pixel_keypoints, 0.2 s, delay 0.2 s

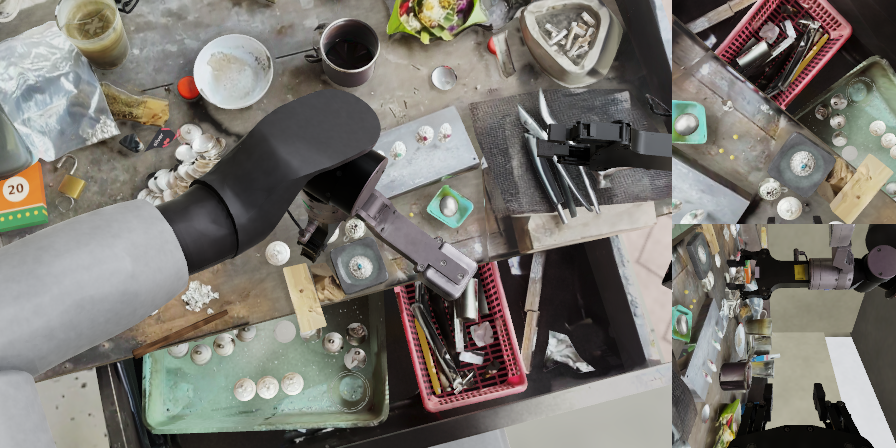R 233 -86 876, -99 -10 3, 0 -25 -97, 40. L -6 4 953, 0 23 97, -55 81 -20, 36. Camera 1116, 0 -24 -97

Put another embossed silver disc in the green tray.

R834395500712394502729363497 L488455502479529502500465502
